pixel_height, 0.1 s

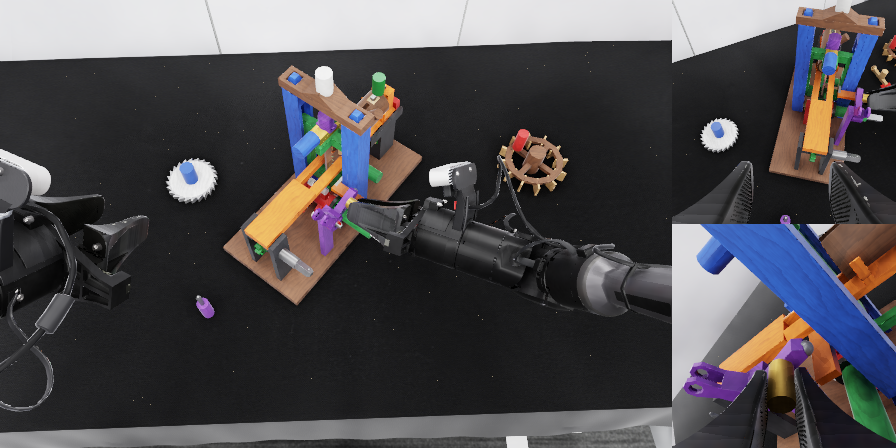R 21 582 324, -87 20 46, 46 68 57, 14. L -196 408 222, 36 62 70, 89 -2 -45, 41. Camera 704, -2 88 47, 100 2 0

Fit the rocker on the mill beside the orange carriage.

R364213117484499512486 L111220296500500500499
